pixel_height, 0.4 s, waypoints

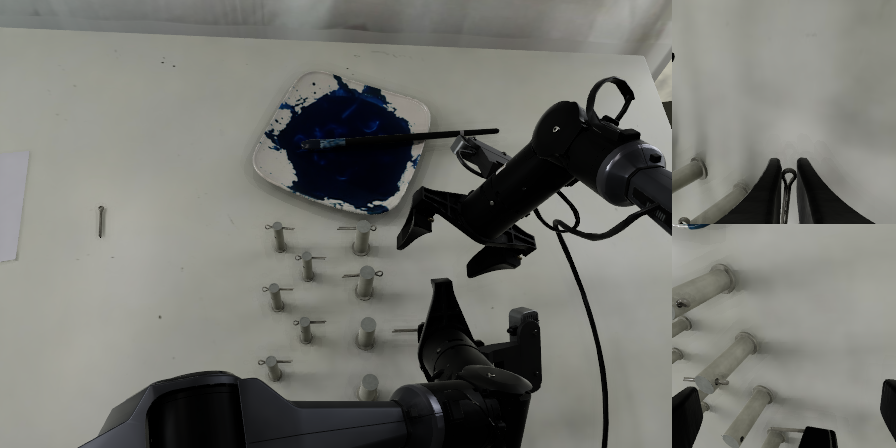R 142 627 312, -45 88 -13, 89 43 -16, 99. L 132 672 222, -5 81 58, 9 59 -81, 7. Camera 716, 1 87 49, 100 -2 0

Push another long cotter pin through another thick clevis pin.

R440252088500500500501 L435328064501502495495
